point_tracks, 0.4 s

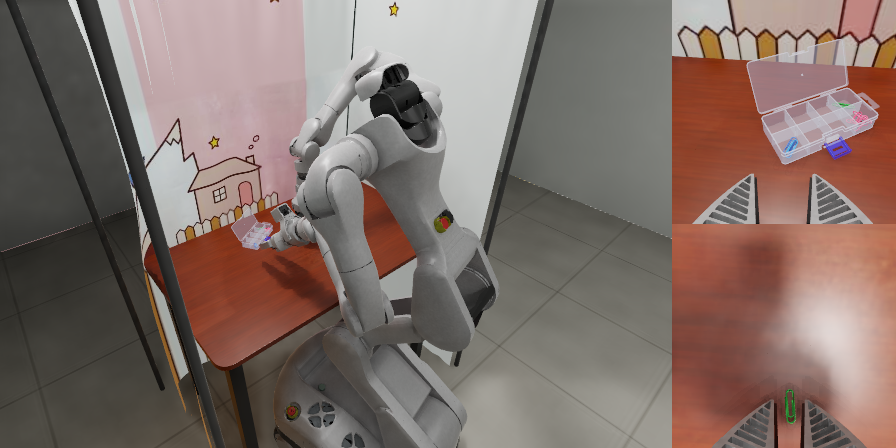R -100 36 1535, 0 83 56, -72 39 -57, 18. L -234 65 1420, -57 20 80, 70 -40 59, 37. Base. Camera 923, 0 -83 -56
0: (307.7, 206.2, 1.467)
1: (312.6, 231.9, 1.546)
2: (304.9, 235.9, 1.524)
10: (283.8, 237.0, 1.324)
11: (274.1, 239.5, 1.437)
12: (260.7, 246.8, 1.403)
base: (0.000, 0.000, 0.000)

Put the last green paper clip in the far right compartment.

0: (306.4, 207.4, 1.470)
1: (311.2, 232.6, 1.551)
2: (303.4, 237.1, 1.527)
10: (283.8, 236.9, 1.324)
11: (274.2, 239.4, 1.437)
12: (260.6, 246.8, 1.402)
